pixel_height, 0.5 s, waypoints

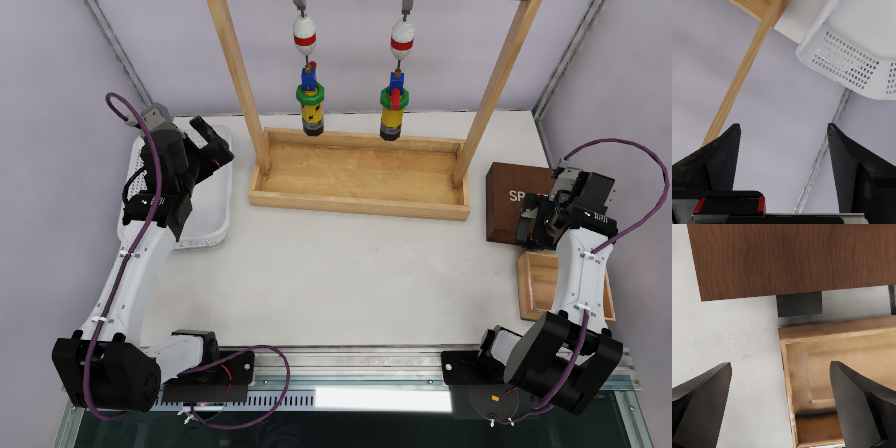R 424 809 429, 16 82 55, 97 -2 -25, 76. L -287 668 557, -10 36 93, -87 41 -26, 89. Camera 948, -2 87 50, 100 2 0

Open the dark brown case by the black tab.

R540242083490492504501
